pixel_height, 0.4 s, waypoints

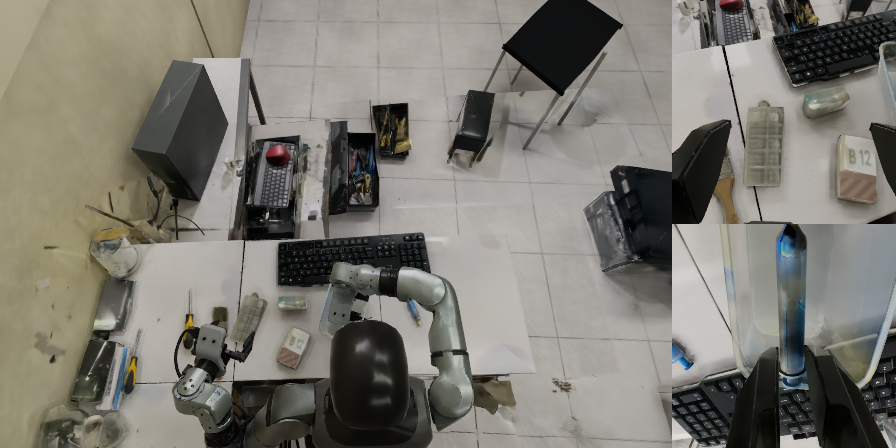R 18 990 236, 9 100 -3, -95 10 29, 13. L -242 886 136, 26 57 77, 95 -4 -30, 82. Camera 1096, -2 91 40, 100 2 0

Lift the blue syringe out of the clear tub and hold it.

R350296109500500501487 L234330210
